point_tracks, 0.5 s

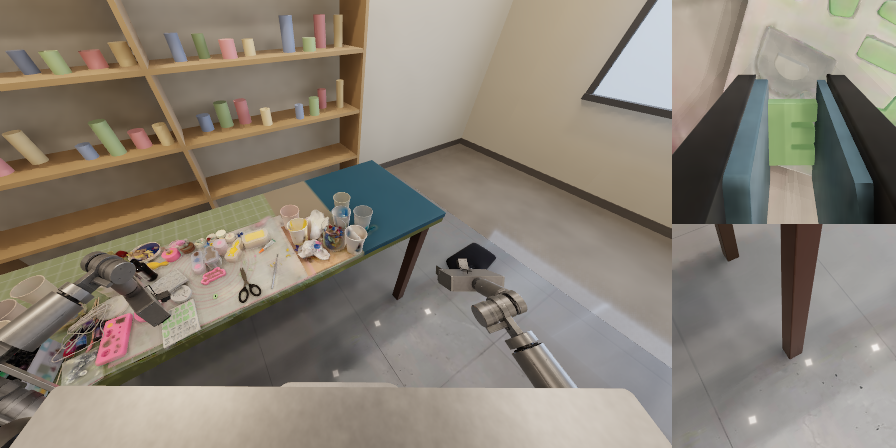R 403 163 798, 0 -5 100, 100 0 0, 82. L -550 292 726, 1 72 70, 80 41 -44, 11. Base. Camera 726, -1 -72 -69
0: (471.8, 280.9, 0.678)
1: (436.8, 270.6, 0.798)
2: (466.0, 270.6, 0.798)
10: (139.7, 297.1, 0.642)
11: (165.1, 318.7, 0.719)
12: (160.5, 313.0, 0.732)
base: (0.000, 0.000, 0.000)

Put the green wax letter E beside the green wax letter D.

0: (471.8, 281.0, 0.678)
1: (436.8, 270.7, 0.798)
2: (466.0, 270.7, 0.798)
10: (138.2, 293.1, 0.630)
11: (163.4, 315.2, 0.708)
12: (159.7, 310.6, 0.718)
base: (0.000, 0.000, 0.001)
